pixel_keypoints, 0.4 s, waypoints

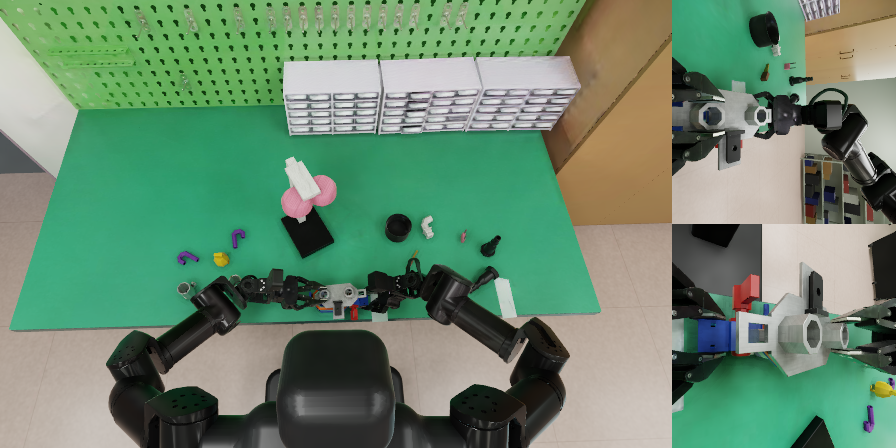R 88 234 1252, -67 35 66, -3 -89 45, 32. L -41 203 1181, 96 10 26, 2 90 -45, 28. Camera 1248, 0 -45 -89

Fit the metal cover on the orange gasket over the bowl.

R559600500529624503528605498 L443602504484614505484597501
